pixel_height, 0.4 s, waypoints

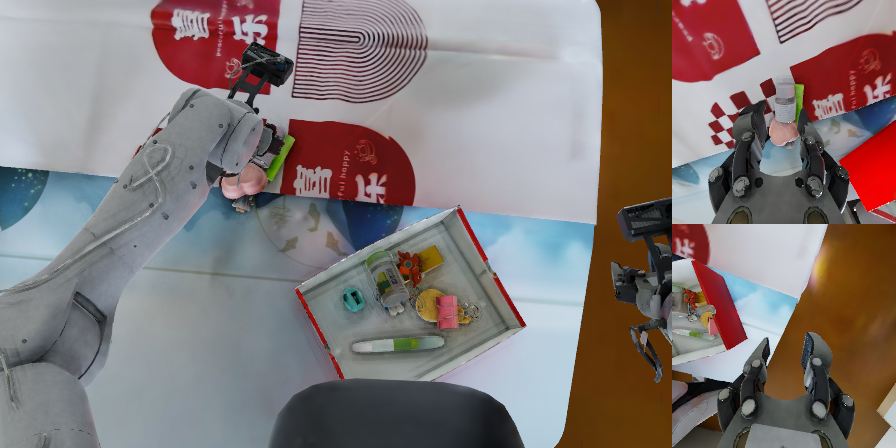R 396 1095 156, -11 87 49, 97 0 22, 46. L -113 1210 375, 14 95 28, 89 0 -45, 39. Camera 1287, 0 98 19, 100 0 0

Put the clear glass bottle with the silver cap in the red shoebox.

R637266192500501500499 L263135068500500500499
